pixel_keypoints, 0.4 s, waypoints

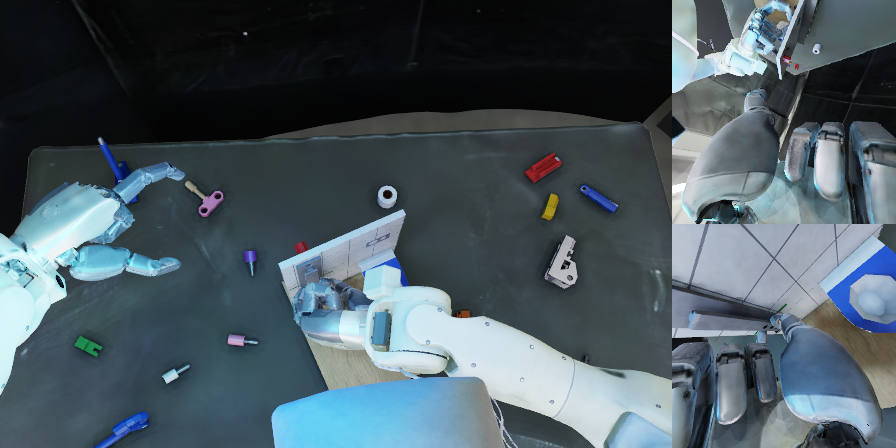R -35 99 952, -36 -58 73, 91 -39 14, 18, tips -39 -83 195, -37 -107 195, -20 -77 98, -1 -80 91, 17 -86 81. L -210 -1 746, 71 9 69, 2 -99 11, 95, tips -62 47 198, -65 158 196, -20 75 101, 1 78 94, 18 84 83. Camera 1037, 0 -33 -94

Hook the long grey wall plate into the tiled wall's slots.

R504674500461604499492584502t496508503i498495502 L235485500335432500330568500
